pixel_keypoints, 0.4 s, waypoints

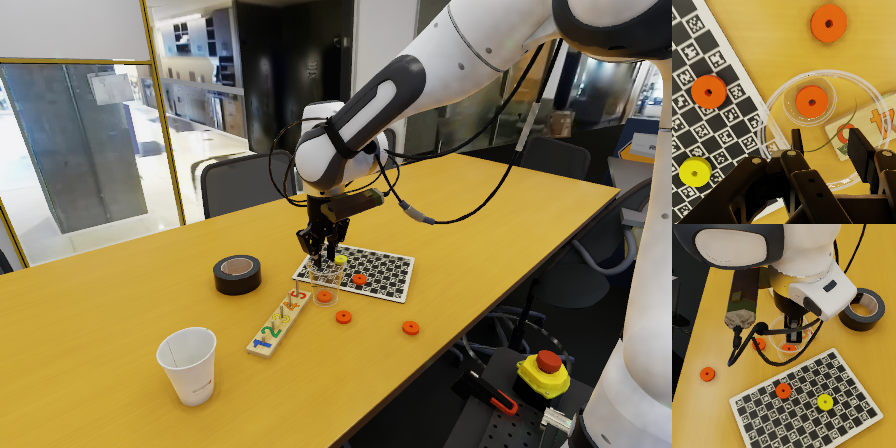R -27 82 788, -1 91 42, -73 28 -62, 39. Camera 527, 2 -90 -43

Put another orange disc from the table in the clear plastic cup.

R503468415514536433487552419
